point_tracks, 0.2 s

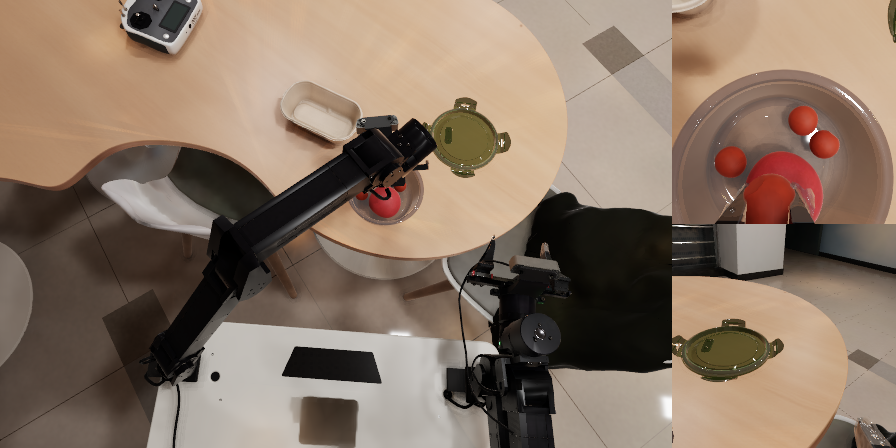R 335 43 791, 18 -90 40, 98 17 -7, 88. L 88 -104 867, 6 -9 99, 100 -7 -7, 19. Camera 915, 2 -30 -95
0: (517.3, 311.4, 0.743)
1: (488.7, 242.6, 0.795)
2: (548.1, 252.7, 0.787)
10: (382.1, 170.6, 0.748)
11: (389.0, 172.0, 0.866)
12: (369.9, 173.4, 0.868)

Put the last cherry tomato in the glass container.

10: (382.9, 171.8, 0.760)
11: (388.0, 172.9, 0.879)
12: (370.1, 174.1, 0.881)
